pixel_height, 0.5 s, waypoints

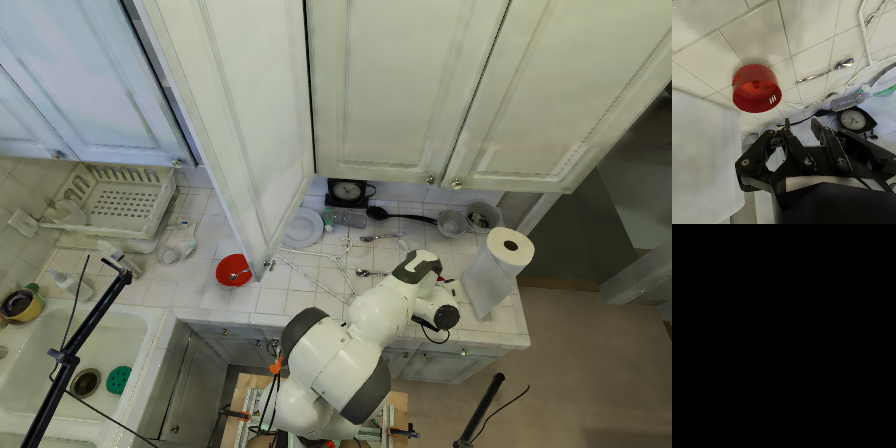R 297 1113 530, 6 74 67, -90 -26 36, 38. Camera 1291, 0 82 57, 100 0 0

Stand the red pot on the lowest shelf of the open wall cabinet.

R451293126491515471501
